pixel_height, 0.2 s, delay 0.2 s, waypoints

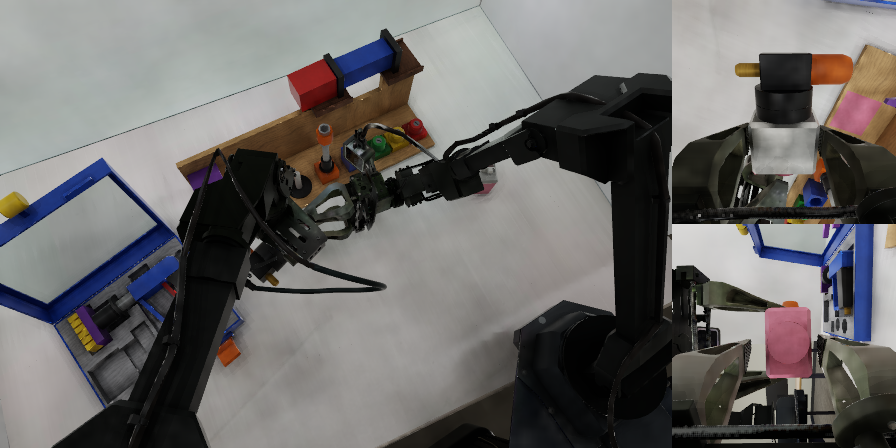R -52 610 229, -94 0 -35, 1 100 -2, 55. L -82 603 204, 0 100 0, -73 0 68, 58. Camera 763, -1 94 35, 100 1 0

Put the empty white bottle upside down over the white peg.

R299228151500501499499 L284239160500501500458
